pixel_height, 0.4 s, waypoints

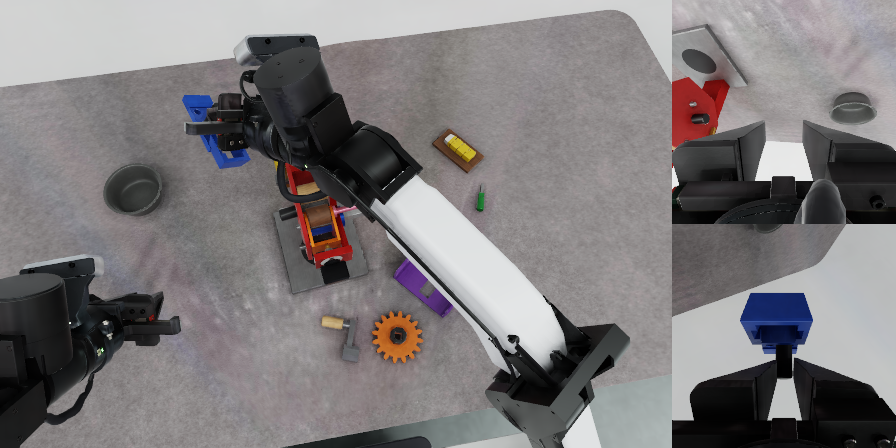R -141 437 329, -73 43 54, -68 -58 -46, 14. L -238 540 125, 13 80 58, -99 14 3, 30. Camera 748, 0 92 39, 100 0 0

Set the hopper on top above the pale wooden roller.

R268130292507523450486 L145299208500500500501
